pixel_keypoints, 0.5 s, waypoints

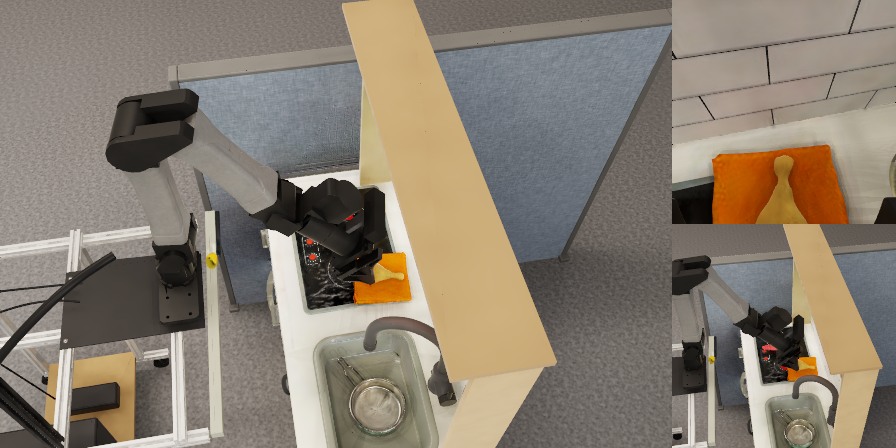R 60 86 1211, 75 42 51, -4 80 -60, 39. Camera 1124, -1 -59 -81

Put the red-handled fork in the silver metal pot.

R483531501532544505531596497
